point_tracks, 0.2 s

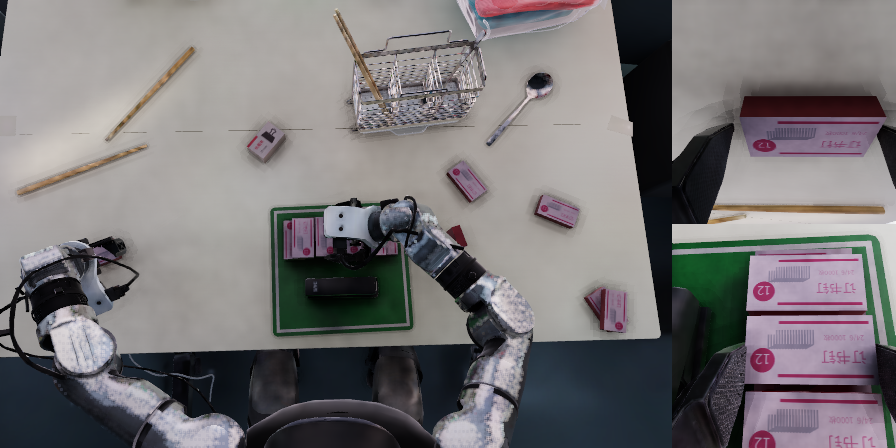R -10 21 843, -72 15 68, -1 -98 20, 68. L -411 56 850, -11 -4 99, -93 35 -9, 81. Camera 863, 1 -21 -98
0: (385.6, 226.4, 0.761)
1: (330.6, 262.0, 0.835)
2: (330.2, 211.4, 0.852)
10: (67.4, 265.4, 0.731)
11: (68.7, 267.3, 0.846)
12: (125.8, 246.2, 0.854)

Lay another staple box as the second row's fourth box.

0: (386.5, 227.5, 0.765)
1: (331.8, 266.9, 0.836)
2: (331.3, 209.3, 0.857)
10: (67.0, 265.7, 0.731)
11: (75.6, 265.0, 0.847)
12: (118.1, 249.0, 0.853)
